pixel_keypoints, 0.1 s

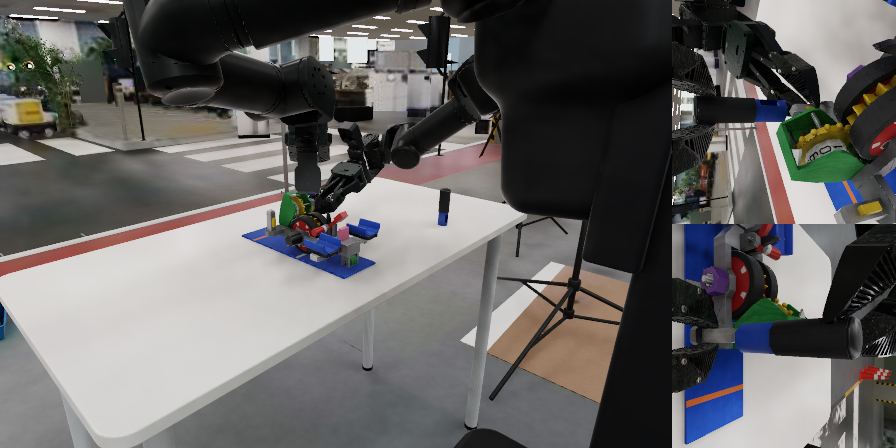R -53 -31 1078, -62 63 -47, -73 -23 64, 14. L -59 -149 1025, -3 17 98, -100 1 -3, 27. Camera 403, 0 -94 -34

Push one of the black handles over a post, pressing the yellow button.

R508437500481482504475479496 L473379500470407500479407499
